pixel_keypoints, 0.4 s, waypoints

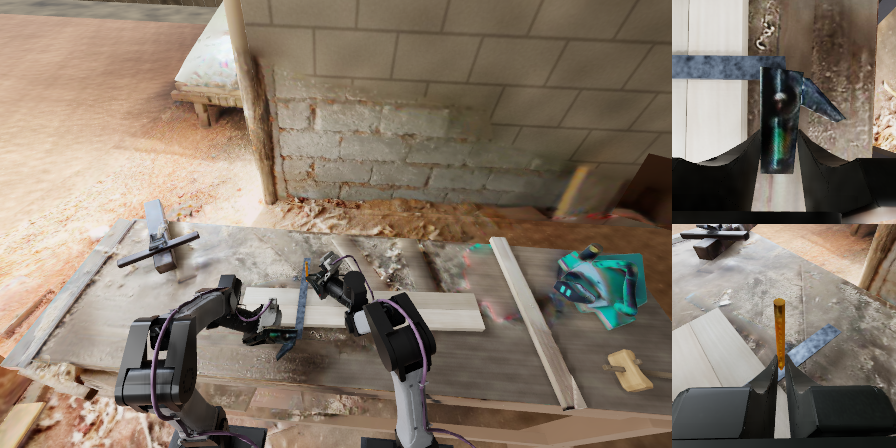R -86 171 929, -78 -42 45, 62 -50 60, 7. L -184 324 849, 76 43 49, -2 76 -65, 37. Camera 894, 3 -67 -75

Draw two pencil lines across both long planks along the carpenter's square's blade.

R506609502474583506477578500 L400648500437670514438659486
